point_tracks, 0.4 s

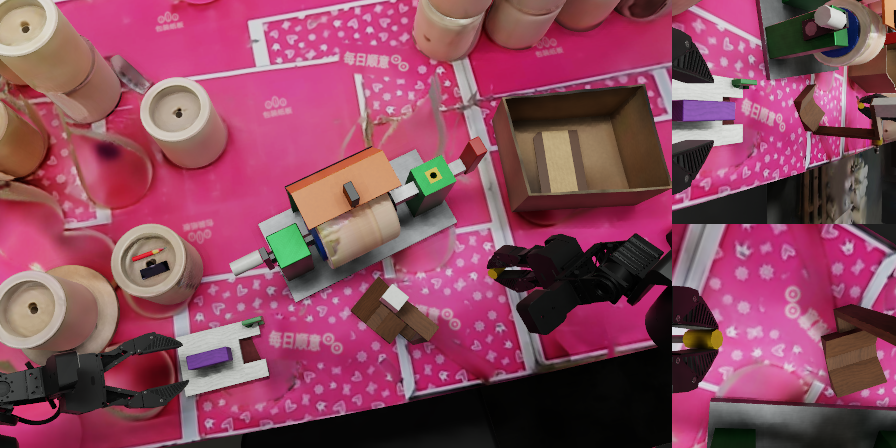R 283 78 950, -33 10 94, -52 -85 -9, 19. L -255 227 891, 80 -5 60, 24 94 -25, 54. Camera 1021, 0 -25 -97
0: (548.2, 267.2, 0.837)
1: (505.7, 278.9, 0.952)
2: (494.5, 259.7, 0.948)
10: (99.7, 380.9, 0.819)
11: (182.1, 388.0, 0.882)
12: (174.3, 341.9, 0.900)

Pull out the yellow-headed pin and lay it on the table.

0: (578.5, 268.0, 0.856)
1: (554.9, 276.1, 0.974)
2: (546.6, 267.8, 0.976)
10: (99.7, 381.0, 0.819)
11: (182.1, 388.3, 0.882)
12: (174.2, 341.8, 0.900)
